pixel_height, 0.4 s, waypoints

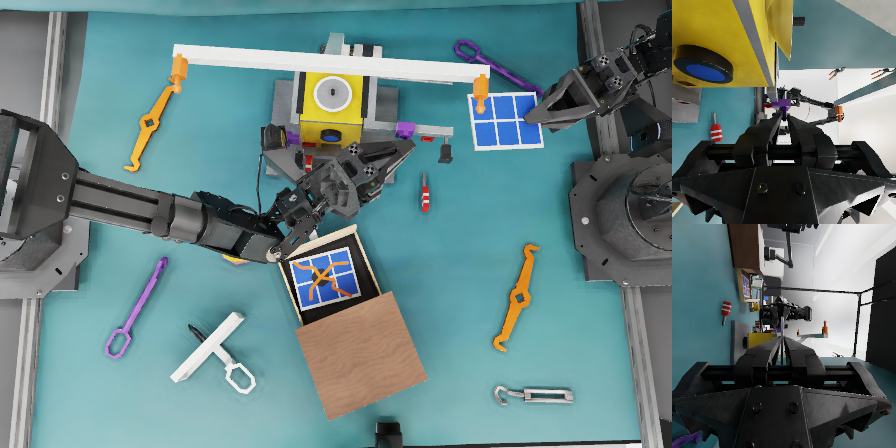R 263 623 265, -87 -5 -50, 7 -100 -3, 3. L 87 617 221, 81 0 59, 1 -100 -1, 8. Camera 778, 0 98 20, 100 0 0

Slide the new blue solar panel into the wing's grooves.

R531112146498513495497 L398153146500500503492
